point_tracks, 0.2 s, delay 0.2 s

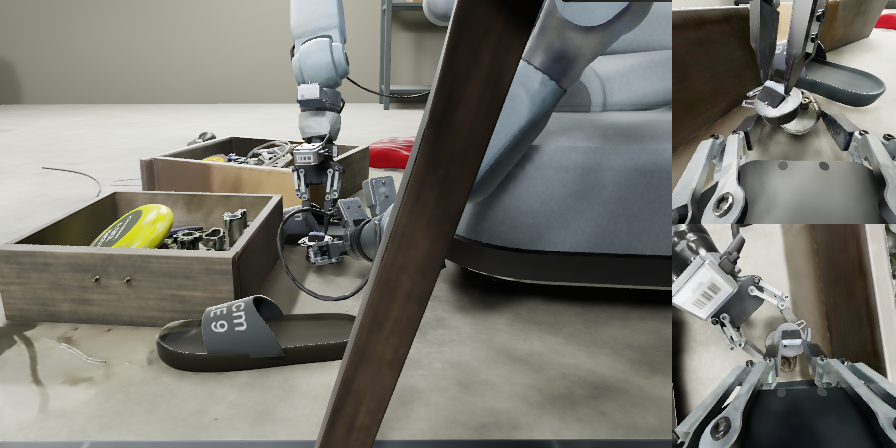R -34 8 991, -3 100 -3, -98 -2 21, 30. L -16 54 1010, -43 16 89, 88 -15 45, 76. Camera 373, 0 -95 -30
0: (318.9, 161.4, 0.995)
1: (330.8, 228.7, 0.986)
2: (303.6, 228.1, 0.996)
10: (357.7, 245.7, 0.903)
11: (350.1, 249.6, 1.031)
12: (303.2, 258.5, 0.988)

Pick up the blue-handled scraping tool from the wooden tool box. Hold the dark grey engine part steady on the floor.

0: (320.3, 160.0, 1.008)
1: (331.2, 226.4, 0.999)
2: (305.9, 225.8, 1.009)
10: (357.8, 245.7, 0.903)
11: (340.7, 251.4, 1.022)
12: (313.5, 256.6, 0.997)
